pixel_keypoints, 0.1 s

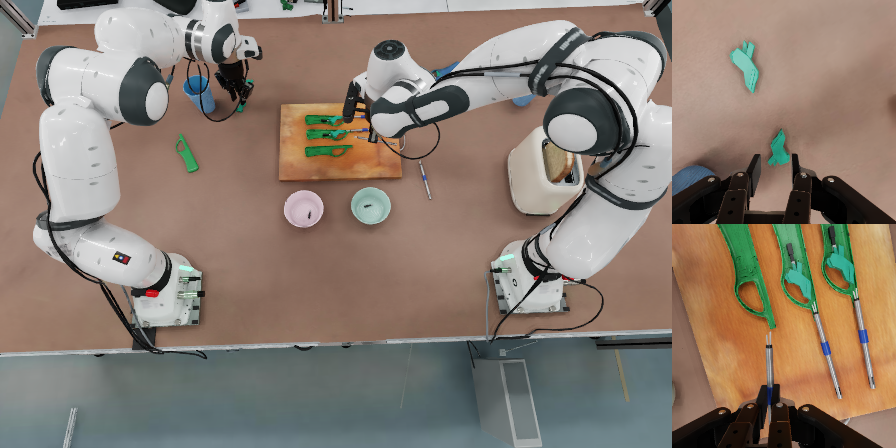R 117 -267 1155, -1 34 94, 20 -92 33, 9. L -333 -425 1269, -6 46 89, 88 44 -17, 34. Camera 1098, -1 -33 -94

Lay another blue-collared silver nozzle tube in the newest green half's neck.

R532343530529380528529372525 L397272497411320497395309498
